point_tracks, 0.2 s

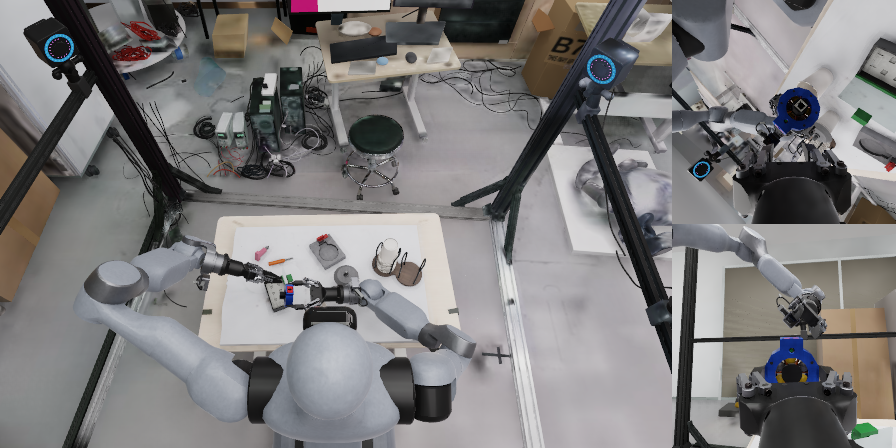R -164 242 1341, -98 -3 -22, -10 -84 54, 76. L -192 182 1299, 89 29 35, -30 -19 93, 44. Camera 1459, 0 -54 -84
0: (322.5, 294.5, 1.367)
1: (288.3, 308.3, 1.315)
2: (287.4, 282.0, 1.366)
10: (242.5, 270.0, 1.258)
11: (276.4, 276.2, 1.329)
12: (279.5, 282.4, 1.270)

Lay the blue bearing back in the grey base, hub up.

0: (322.4, 294.5, 1.367)
1: (288.0, 302.6, 1.326)
2: (287.5, 287.4, 1.355)
10: (242.2, 273.5, 1.278)
11: (275.2, 282.1, 1.346)
12: (277.5, 288.6, 1.286)
